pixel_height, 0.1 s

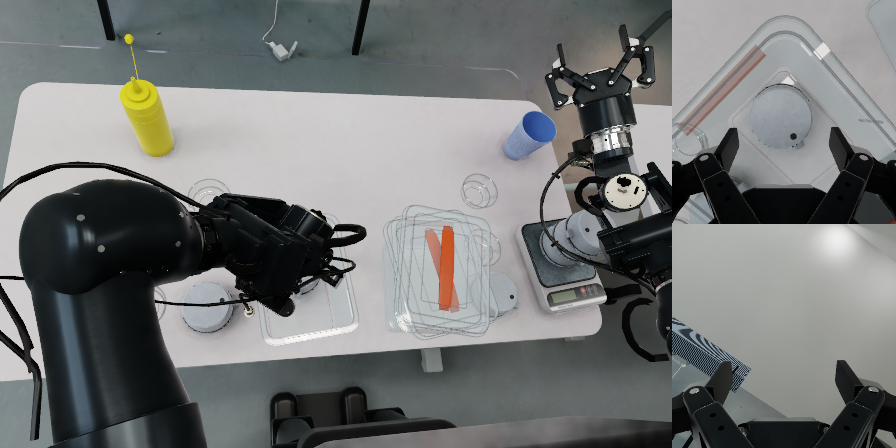R 505 490 543, -19 -24 95, 82 -57 3, 87. L 73 751 218, 14 97 21, 84 -1 -54, 87. Camera 851, 16 92 35, 99 -17 0

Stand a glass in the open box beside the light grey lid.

L301251150501514500501
